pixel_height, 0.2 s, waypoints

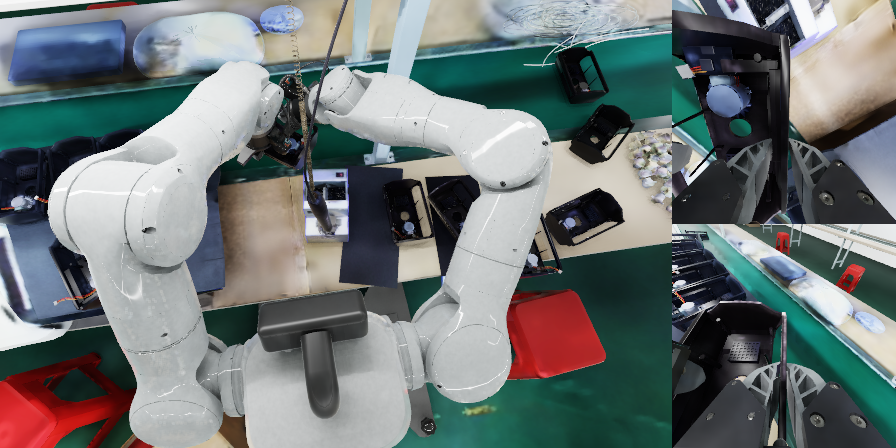R -129 702 531, -61 68 40, 48 -9 87, 6. L -181 718 436, -12 98 16, -49 8 -87, 17. Camera 965, 0 95 32, 100 0 0

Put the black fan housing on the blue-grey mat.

R284114264500500500515 L262151247500500500483
